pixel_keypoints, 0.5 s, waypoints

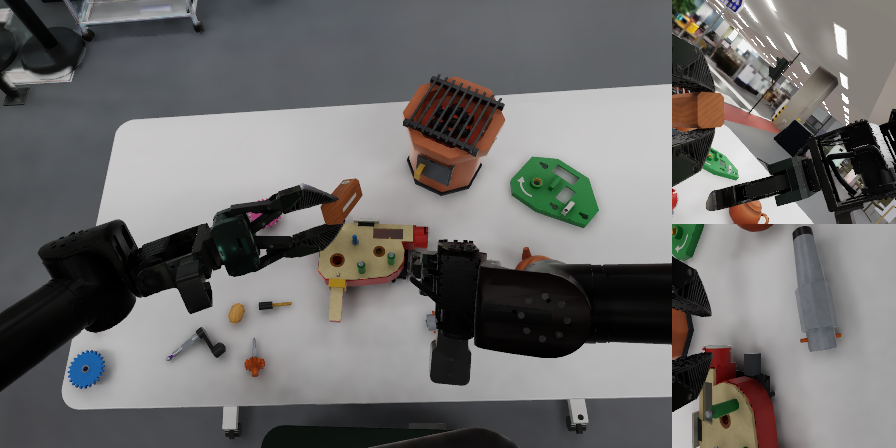R 167 55 801, 12 -8 99, -99 -4 12, 34. L -2 -18 690, 96 -29 4, 25 88 39, 32. Camera 854, -9 -42 -90

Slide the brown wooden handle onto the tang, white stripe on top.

R612570500622552499585550500 L431524494516491470512472489
